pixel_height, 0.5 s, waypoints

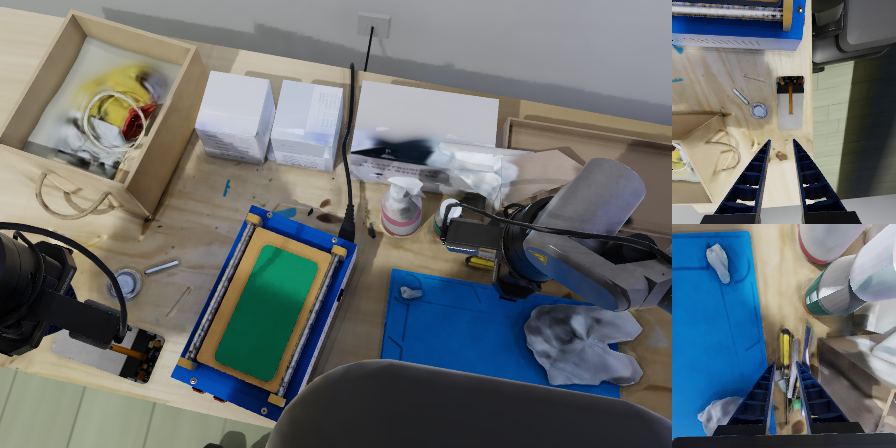R 249 816 209, -2 100 9, 21 -9 97, 29. L -335 687 117, 0 100 0, -31 0 -95, 30. Camera 848, 0 95 32, 100 0 0

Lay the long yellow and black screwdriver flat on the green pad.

R499268011500500500499 L062311161500500500499
